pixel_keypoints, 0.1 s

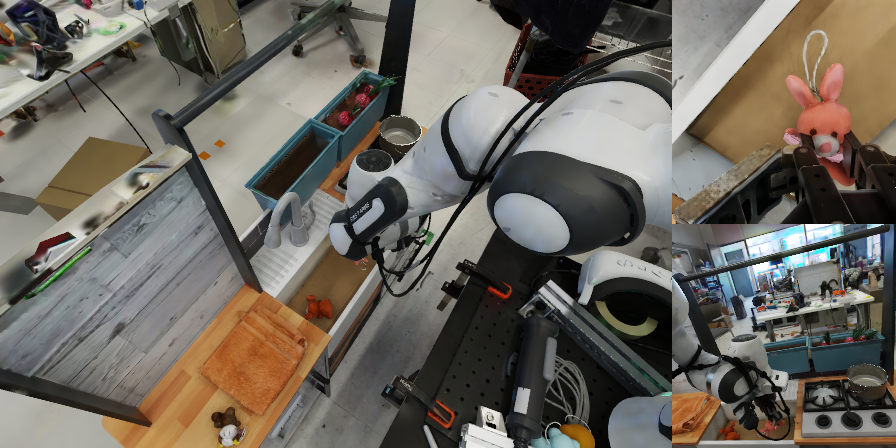R 50 61 999, -6 53 84, -98 12 -15, 24. Camera 841, 0 -54 -84

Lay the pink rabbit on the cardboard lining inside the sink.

R521502525522535521514538526
